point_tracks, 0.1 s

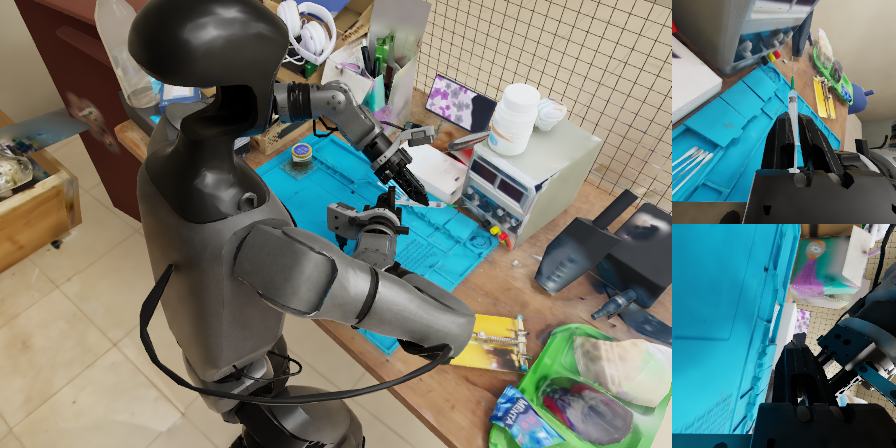R 89 -47 875, 20 -53 83, -3 -85 -53, 0. L 148 -40 847, 67 74 4, -18 22 -96, 9. Camera 688, 0 -66 -75
0: (378.5, 234.8, 0.776)
1: (387.3, 202.1, 0.881)
2: (387.6, 192.0, 0.870)
10: (376.5, 146.7, 0.842)
11: (423.9, 201.7, 0.833)
12: (424.2, 198.6, 0.861)

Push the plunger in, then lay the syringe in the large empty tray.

0: (391.0, 236.5, 0.774)
1: (404.0, 204.3, 0.877)
2: (404.2, 194.1, 0.866)
10: (370.5, 149.3, 0.850)
11: (415.3, 205.0, 0.849)
12: (415.3, 202.9, 0.869)
